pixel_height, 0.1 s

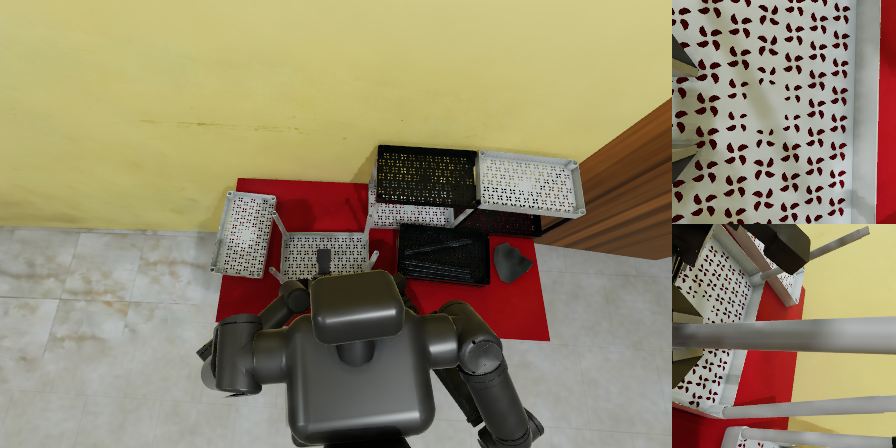R 88 1132 198, -55 43 72, 83 21 51, 17. L -52 1259 205, 0 93 37, 100 0 1, 51. Camera 1290, -1 95 31, 100 1 0

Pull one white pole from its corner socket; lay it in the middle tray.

R364273156491503506483 L325277041501500500499
